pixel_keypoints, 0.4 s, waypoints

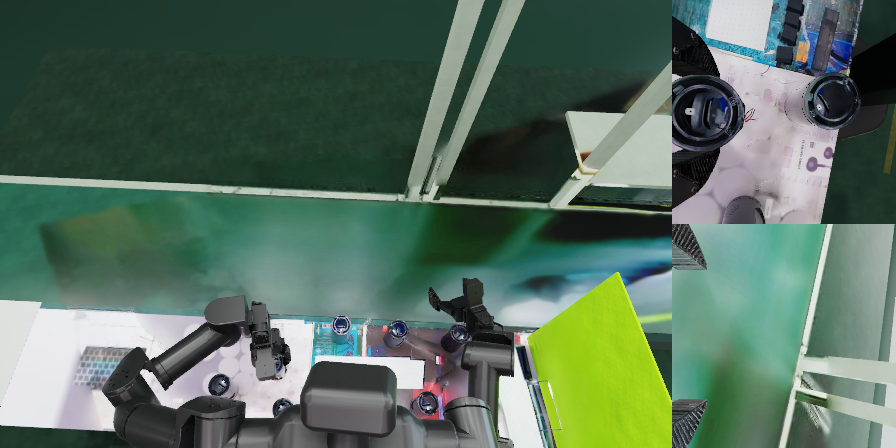R 354 193 1359, -22 -42 88, 96 -25 12, 105. L -190 422 1274, 3 69 73, -98 15 -9, 59. Camera 1489, 1 -48 -88

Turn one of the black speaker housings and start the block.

L432679503427710503450705502
